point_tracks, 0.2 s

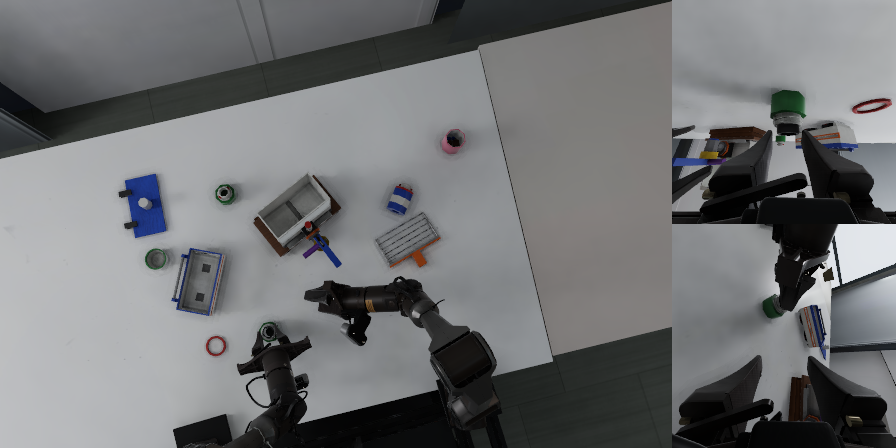R -41 175 1416, -87 9 48, -46 -49 -74, 60. L -152 248 1422, -26 -56 79, -93 36 -5, 39. Camera 1499, 0 -15 -99
0: (365.5, 300.0, 1.358)
1: (326.0, 308.7, 1.445)
2: (309.0, 294.6, 1.386)
10: (278.4, 373.5, 1.327)
11: (256.3, 338.8, 1.420)
12: (280.7, 329.2, 1.423)

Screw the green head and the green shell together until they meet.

0: (365.5, 300.0, 1.358)
1: (326.0, 308.8, 1.445)
2: (309.0, 294.5, 1.386)
10: (278.5, 373.4, 1.327)
11: (256.4, 338.7, 1.420)
12: (280.7, 329.1, 1.423)
